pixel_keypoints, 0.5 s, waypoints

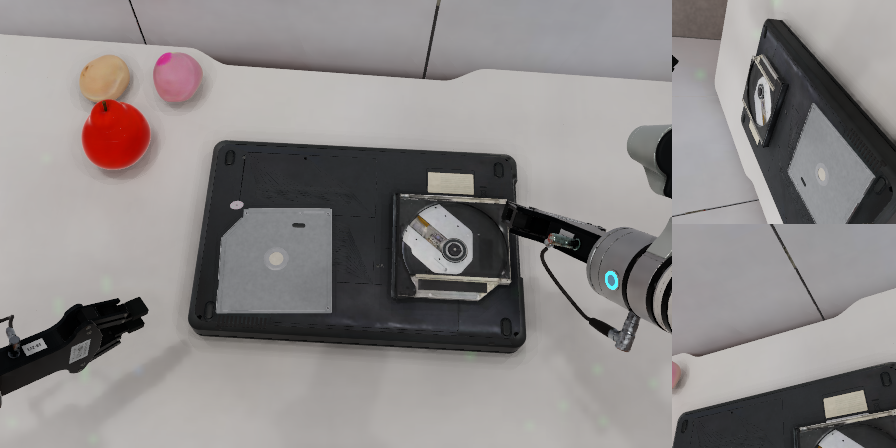R 177 -8 645, -26 -24 93, 93 21 31, 19. L -201 91 675, 71 -31 63, -35 62 70, 19. Camera 782, 0 -41 -91

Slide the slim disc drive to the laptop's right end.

R766540500667480499706494501 L175715499295651501301616496
